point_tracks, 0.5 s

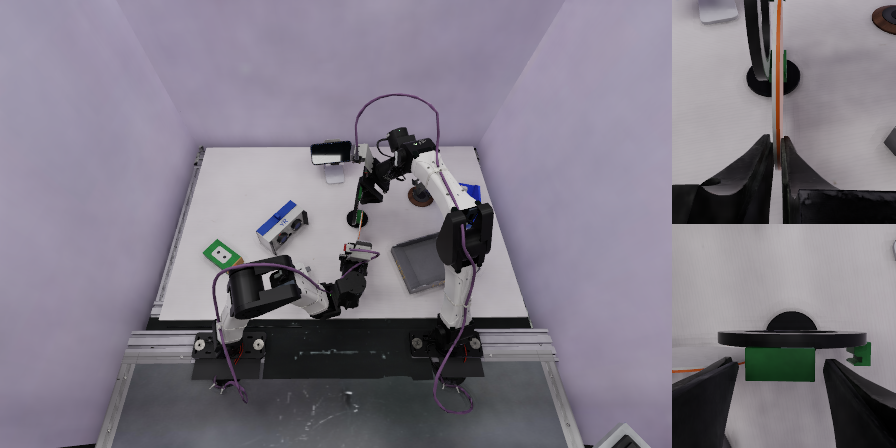R 86 -100 971, -73 27 63, 17 -82 55, 60. L 63 70 957, 17 -82 55, 98 16 -6, 4. Camera 951, 0 -52 -85
0: (397.3, 177.3, 0.896)
1: (362.5, 201.7, 0.949)
2: (365.7, 181.7, 0.993)
10: (351.1, 283.6, 0.891)
11: (360.7, 247.8, 0.956)
12: (352.9, 246.5, 0.958)

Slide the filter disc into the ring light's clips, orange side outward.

0: (395.6, 176.4, 0.891)
1: (360.8, 200.6, 0.947)
2: (364.1, 180.3, 0.989)
10: (351.1, 279.9, 0.894)
11: (359.6, 244.2, 0.959)
12: (353.1, 243.2, 0.961)
